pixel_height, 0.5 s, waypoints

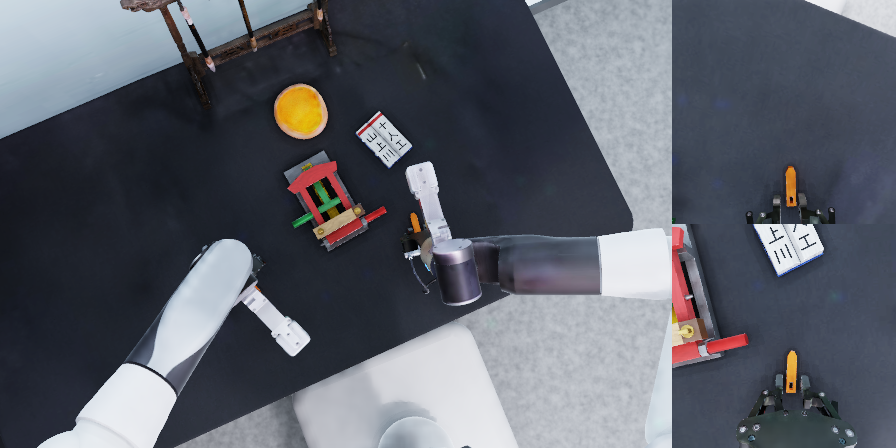R 152 1247 133, -9 94 33, 97 0 25, 21. L -160 1248 50, 0 100 1, -70 1 -71, 21. Camera 1274, 0 99 12, 100 0 0

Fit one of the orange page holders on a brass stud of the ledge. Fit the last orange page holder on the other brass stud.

R418231014500500500499 L246281011499500500501
